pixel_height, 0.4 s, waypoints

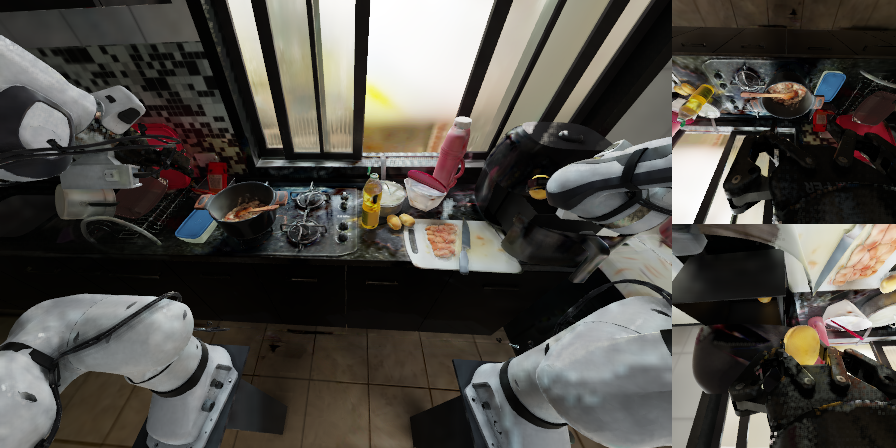R 619 445 571, 9 71 69, -99 1 13, 55. L -420 304 488, 5 86 51, -100 3 4, 87. Camera 717, -3 71 70, 100 4 0

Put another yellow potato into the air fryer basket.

R560193249515504499460
